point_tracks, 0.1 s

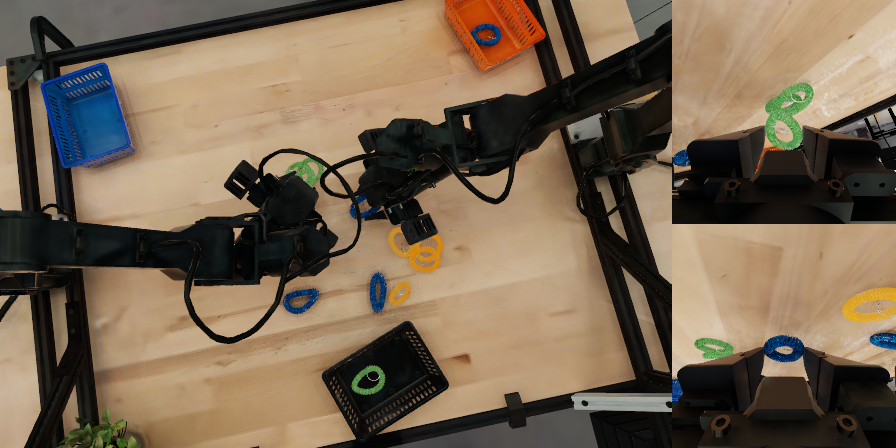R 50 -32 689, -58 37 72, 41 90 -14, 36. L -57 -62 688, 33 -61 71, -75 -63 -19, 33. Camera 714, -1 -16 -99
0: (421.1, 169.4, 0.603)
1: (359.6, 188.6, 0.693)
2: (374.3, 220.1, 0.685)
10: (266.9, 232.5, 0.602)
11: (287.7, 174.5, 0.683)
12: (313.3, 196.0, 0.693)

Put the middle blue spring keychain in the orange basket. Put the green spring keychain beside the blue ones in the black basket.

0: (426.7, 162.6, 0.572)
1: (366.3, 194.2, 0.660)
2: (371.7, 205.9, 0.657)
10: (262.1, 228.9, 0.572)
11: (293.1, 175.6, 0.656)
12: (303.2, 184.1, 0.659)
